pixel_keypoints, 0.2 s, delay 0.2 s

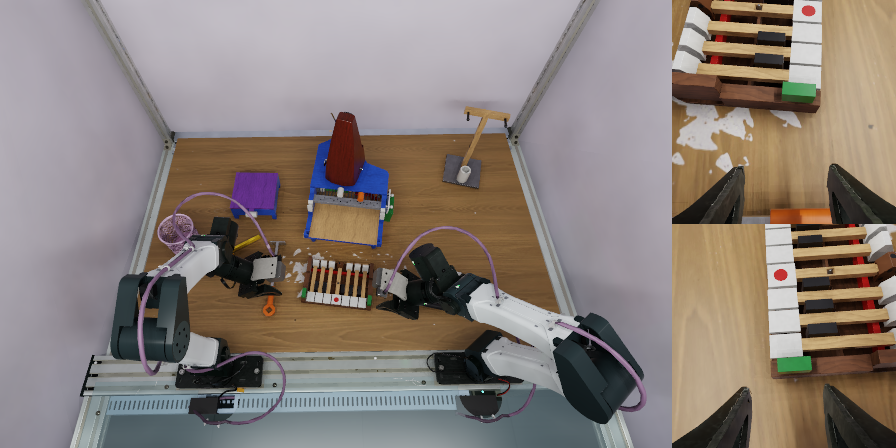R 113 183 930, -69 27 68, 17 -84 51, 37. L -148 151 961, 70 38 60, -3 86 -51, 43. Camera 968, -1 -50 -87

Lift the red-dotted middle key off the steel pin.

R577596480536605503543585491 L378576486420614487422574491
